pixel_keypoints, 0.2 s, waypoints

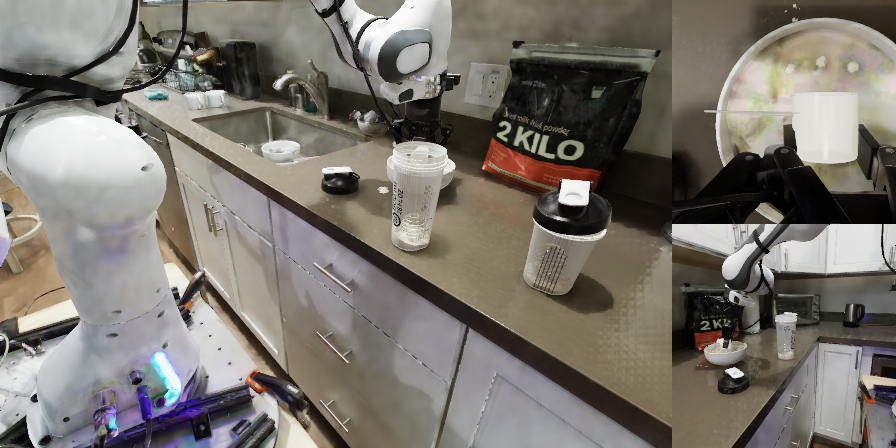R 202 -158 864, 12 71 69, 91 20 -36, 45. Camera 387, -1 -86 -51

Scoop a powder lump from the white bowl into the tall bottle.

R587341516581407507591408524
